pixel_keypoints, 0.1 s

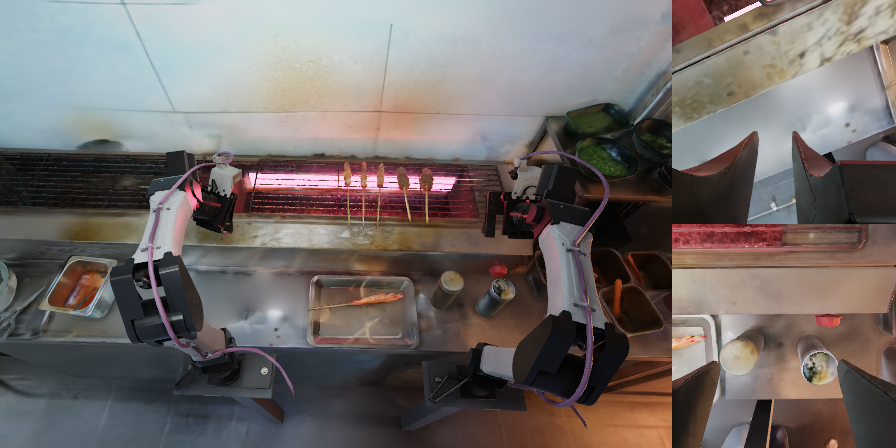R 399 11 858, 2 -8 100, 100 3 -1, 87. L -281 5 917, 26 11 96, 90 32 -28, 25. Camera 1063, 0 -56 -83

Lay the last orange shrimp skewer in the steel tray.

R692515500642506500689508500 L353479521388496521370490518
